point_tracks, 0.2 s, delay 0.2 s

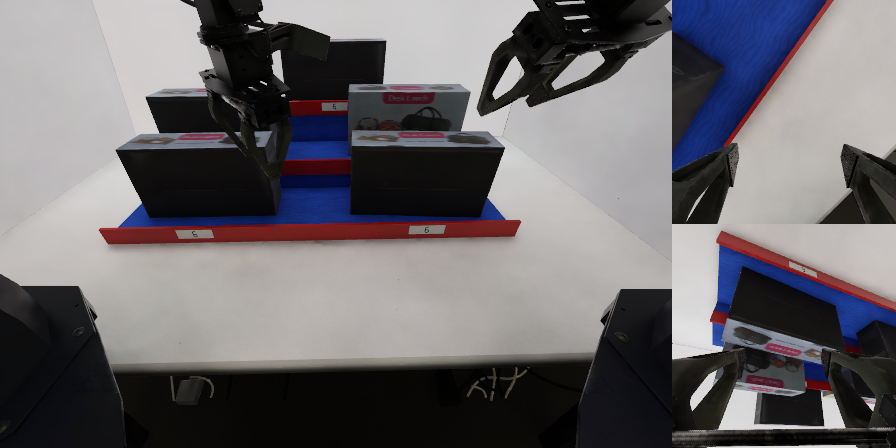R 201 -139 321, -20 32 93, -92 26 -29, 70. L -98 -84 360, 9 73 68, 56 53 -64, 70. Camera 317, -1 -80 -60
0: (638.9, -14.3, 0.210)
1: (540.7, 96.7, 0.334)
2: (482.1, 107.2, 0.308)
10: (226.5, 50.4, 0.278)
11: (274.4, 172.8, 0.331)
12: (246.8, 145.8, 0.388)

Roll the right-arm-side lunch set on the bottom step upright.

0: (631.2, -7.6, 0.234)
1: (525.8, 101.6, 0.348)
2: (507.8, 106.3, 0.336)
10: (228.0, 53.6, 0.299)
11: (284.7, 153.4, 0.366)
12: (275.9, 146.7, 0.390)
